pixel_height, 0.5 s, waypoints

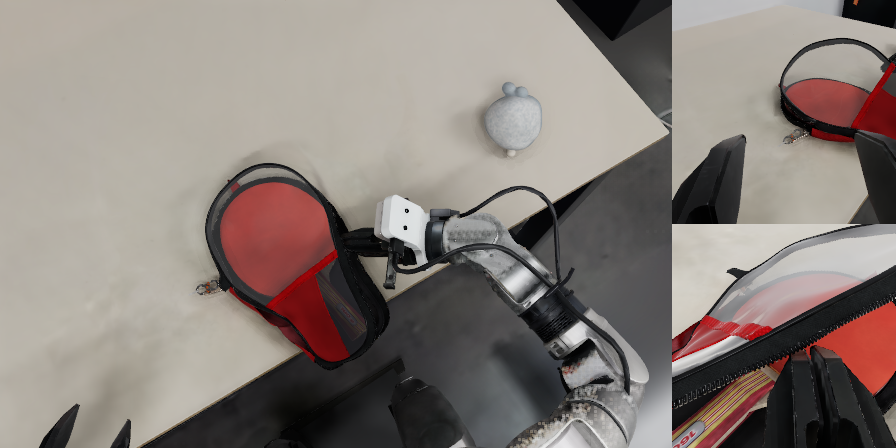R 10 760 250, -93 34 11, 13 2 99, 0. L -231 660 32, 27 21 94, 96 -1 -28, 50. Camera 844, 0 94 34, 100 0 0

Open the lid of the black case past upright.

R292300120501483508500 L100424185500500500501
